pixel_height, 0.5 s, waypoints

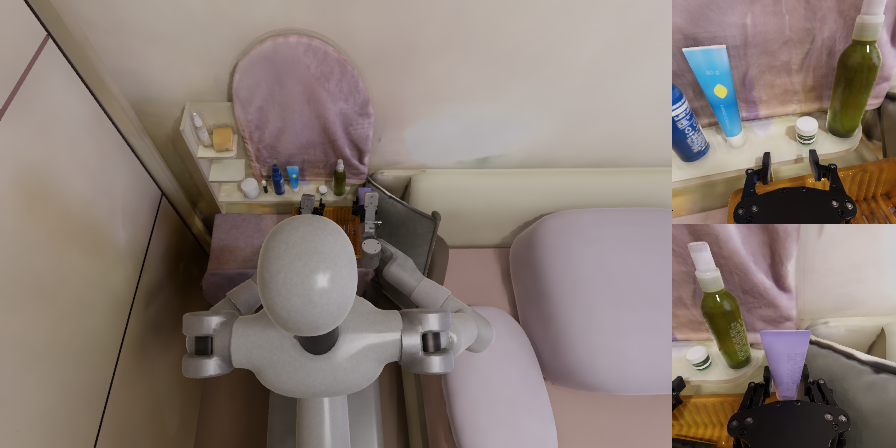R 114 1080 714, -3 26 96, 100 0 3, 34. L -66 1117 729, 12 25 96, 99 0 -12, 46. Camera 1141, 1 87 50, 100 -2 0

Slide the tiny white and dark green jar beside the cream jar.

R363200061500500500485 L321202023500500500499
